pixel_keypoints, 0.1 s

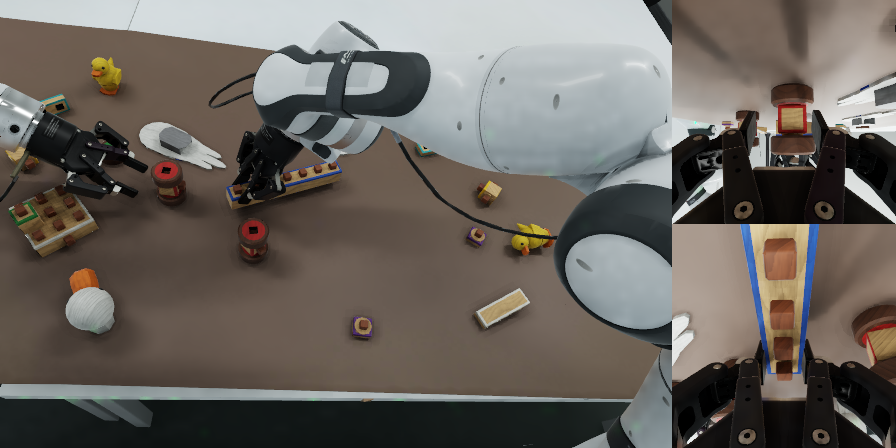R -170 -59 794, -59 59 55, 42 81 -42, 32. L -352 -78 773, 74 41 53, 8 -84 53, 53. Camera 714, 16 -52 -84

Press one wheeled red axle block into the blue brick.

R440384500405445492409458509 L241384506319406503308454503
